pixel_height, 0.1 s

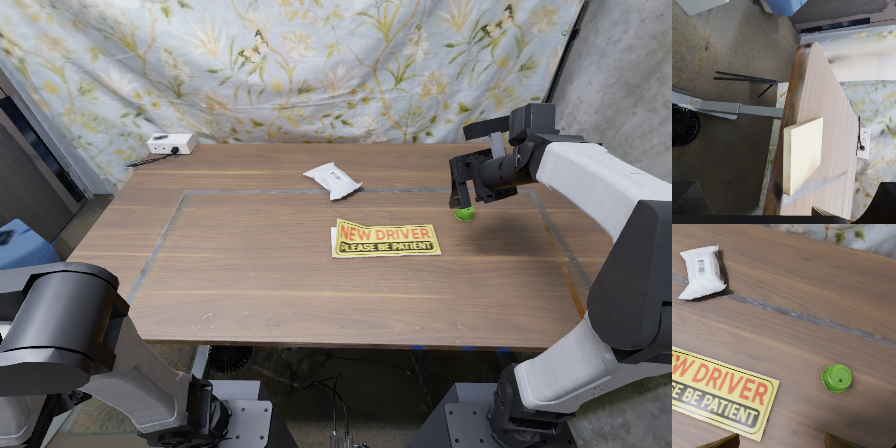R 279 468 512, -24 71 66, 94 0 33, 73. L -483 592 228, -47 50 73, -18 -86 48, 44. Camera 623, -1 72 69, 100 2 0

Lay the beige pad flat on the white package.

R468201155500500500501 L079360031516490502496
